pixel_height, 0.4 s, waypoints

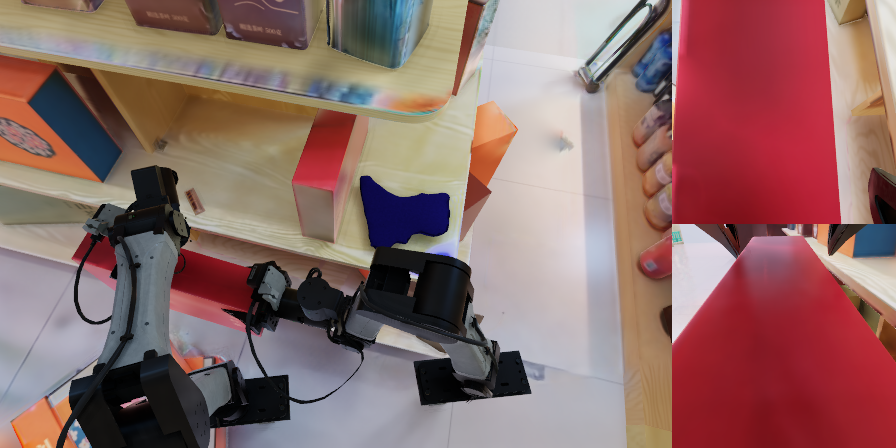R -203 749 256, -96 7 27, 28 1 96, 79. L -372 691 310, -60 78 17, 27 0 96, 98. Camera 1103, -2 88 47, 100 2 0

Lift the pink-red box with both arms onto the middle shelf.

R237291354500501500460 L144261392499498506501
